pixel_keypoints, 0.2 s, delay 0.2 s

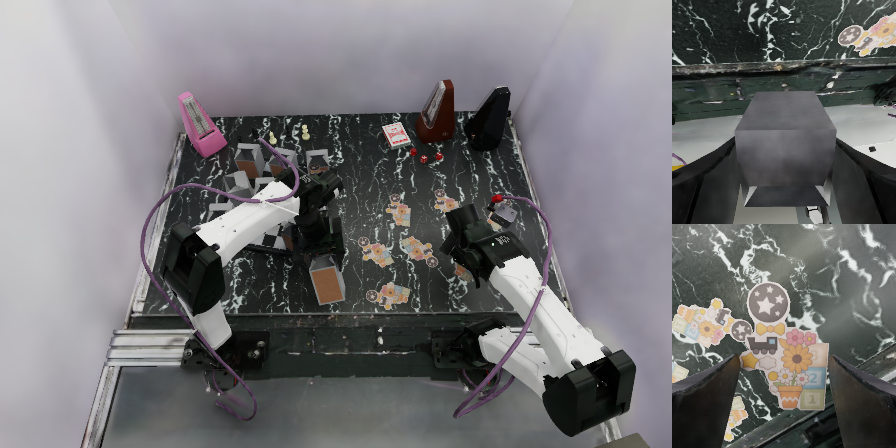R 314 75 890, 36 -6 93, 80 54 -27, 72. L -26 101 873, 22 63 74, 97 -21 -11, 62. Camera 956, -3 -48 -88

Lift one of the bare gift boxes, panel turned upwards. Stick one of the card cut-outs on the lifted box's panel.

R623564444598531448633551464 L501516515531569486501584483
